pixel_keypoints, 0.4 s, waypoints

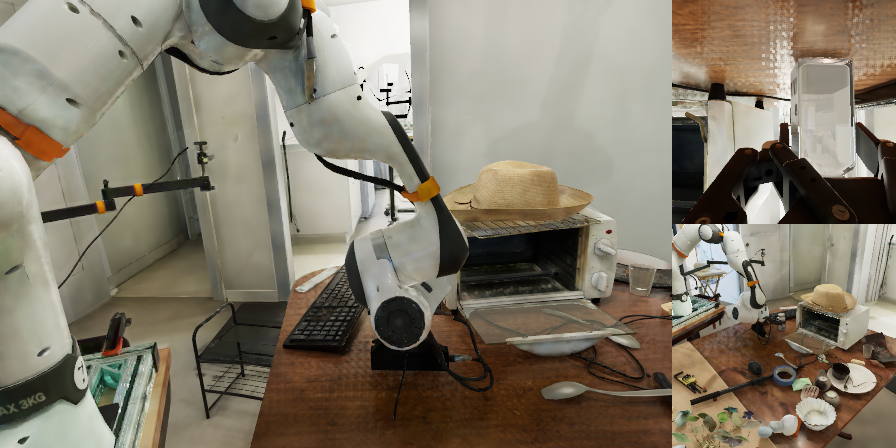R 145 172 913, 18 12 98, -98 3 17, 57. Camera 489, -8 -96 -28

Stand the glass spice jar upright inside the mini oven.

R567622499574617504562617494
